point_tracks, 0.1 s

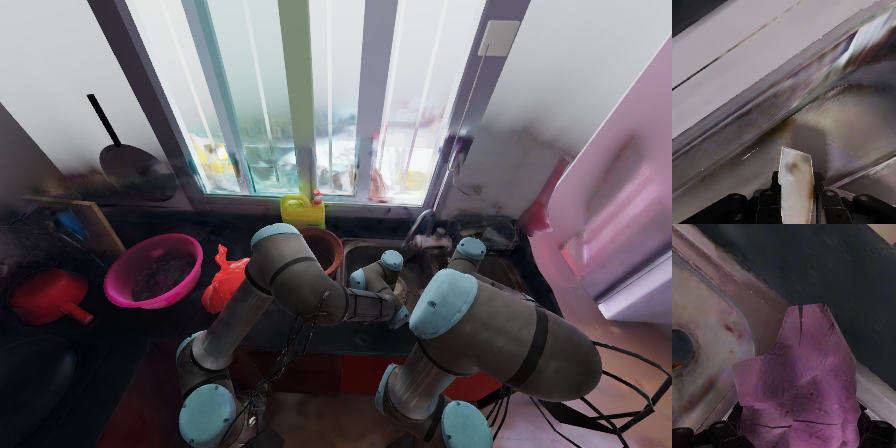R 403 287 1007, -1 70 71, -81 42 -42, 80. L 183 349 1131, -4 73 68, -79 -44 42, 25. Camera 1113, 1 -70 -72
0: (452.4, 282.4, 0.921)
1: (450.5, 292.6, 1.028)
2: (433.7, 306.8, 0.986)
10: (383.8, 290.2, 1.049)
11: (374.5, 303.0, 1.140)
12: (383.7, 309.1, 1.121)

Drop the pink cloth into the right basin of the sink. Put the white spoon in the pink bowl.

0: (454.4, 279.1, 0.906)
1: (449.1, 292.5, 1.005)
2: (438.7, 301.2, 0.979)
10: (386.0, 287.6, 1.033)
11: (379.0, 302.4, 1.119)
12: (383.2, 305.1, 1.111)
